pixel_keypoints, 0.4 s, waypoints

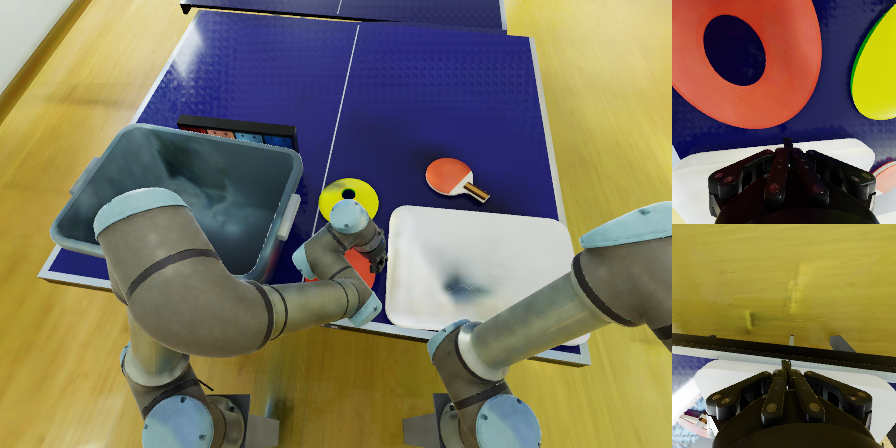R 684 150 1002, -32 30 90, -12 93 -35, 0. L 136 98 1038, 37 37 86, 10 -93 35, 0. Camera 979, -1 -50 -87

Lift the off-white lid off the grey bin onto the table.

R789570506744579503745585506 L537532503548545503548560501
